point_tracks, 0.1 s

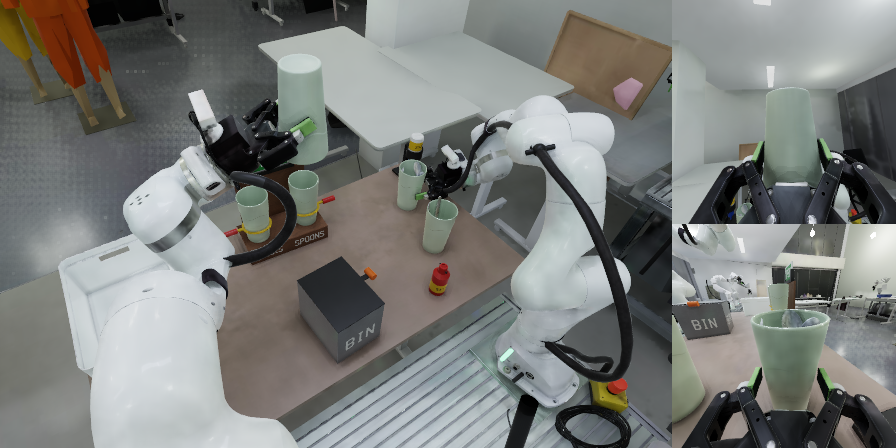R 249 -118 1386, -96 25 -8, -24 -70 68, 83. L -51 -190 684, 85 -52 -10, 34 67 -66, 79. Camera 982, 1 -70 -72
0: (443.9, 180.1, 1.396)
1: (415.9, 198.9, 1.351)
2: (404.7, 179.2, 1.421)
10: (245.6, 148.5, 0.696)
11: (314.5, 124.9, 0.652)
12: (297.1, 95.4, 0.717)

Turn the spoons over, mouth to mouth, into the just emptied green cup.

0: (441.4, 180.6, 1.395)
1: (413.3, 199.5, 1.351)
2: (402.3, 179.7, 1.420)
10: (245.5, 148.6, 0.696)
11: (310.7, 118.6, 0.665)
12: (300.4, 101.1, 0.703)
